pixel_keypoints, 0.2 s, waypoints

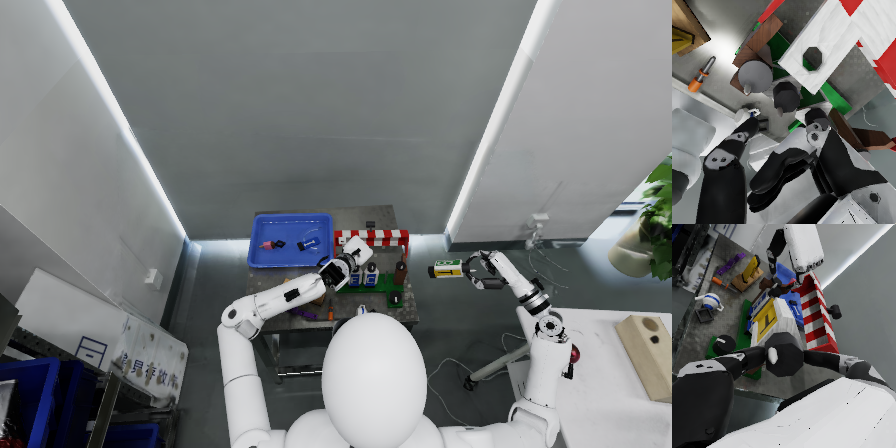R 384 126 985, -92 -1 40, 2 -100 2, 28, tips -5 111 212, -5 156 204, -15 117 145, -33 120 143, -51 125 142. L 67 131 1113, 21 66 72, 71 -61 35, 46, tips 86 93 178, 89 167 183, 74 120 126, 90 121 117, 107 125 111. Camera 1117, 0 -63 -78

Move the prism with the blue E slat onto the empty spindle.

R678569500631570500631560500t500500500i500500500 L517523513525550512514565512
